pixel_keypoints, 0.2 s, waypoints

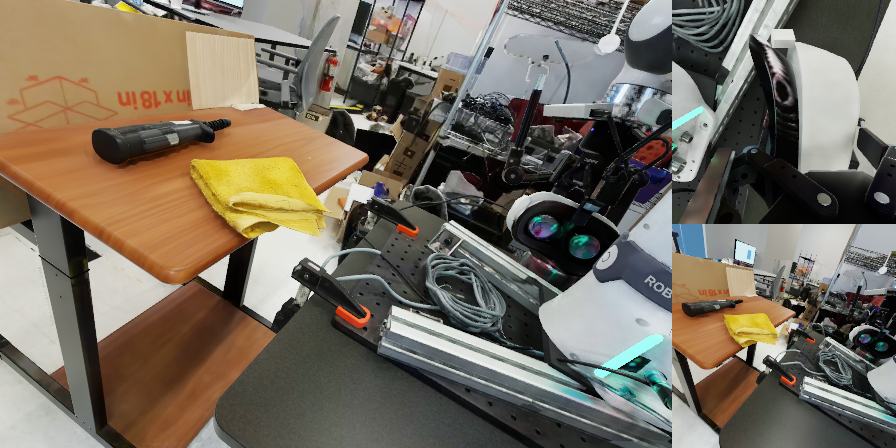R 403 -14 588, -34 87 35, 14 -32 94, 88. Camera 253, 30 -81 -51

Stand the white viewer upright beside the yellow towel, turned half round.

R757404510730511517704484506
